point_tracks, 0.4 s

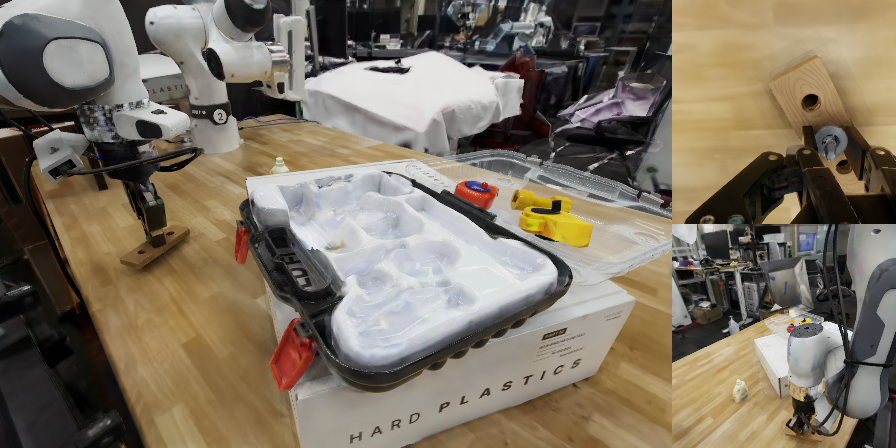R -300 19 564, -1 86 51, -66 -38 65, 24. Camera 330, 0 -87 -50
0: (133.5, 167.2, 0.503)
1: (159.1, 241.3, 0.550)
2: (150.7, 230.5, 0.578)

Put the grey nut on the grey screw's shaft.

0: (134.0, 167.3, 0.503)
1: (161.5, 244.1, 0.543)
2: (149.4, 228.4, 0.584)
